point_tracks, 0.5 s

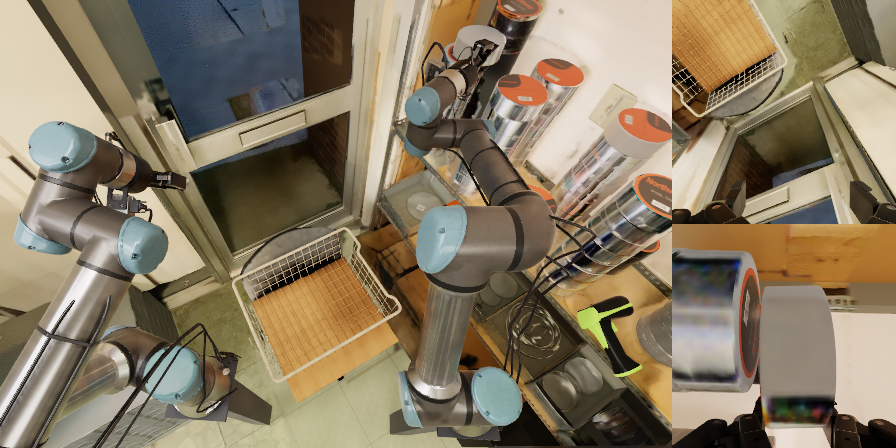R 408 -448 937, 70 -59 40, 2 -55 -84, 49. L -403 -88 817, -1 8 100, -100 -4 0, 88. Camera 966, 2 -54 -84
0: (464.2, 75.0, 0.888)
1: (484.1, 67.9, 0.966)
2: (494.1, 43.4, 0.908)
10: (133.3, 174.8, 0.697)
11: (139.4, 185.2, 0.816)
12: (185.8, 187.1, 0.817)

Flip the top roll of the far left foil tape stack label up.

0: (468.7, 43.3, 0.829)
1: (492.6, 28.7, 0.887)
2: (489.5, 16.7, 0.874)
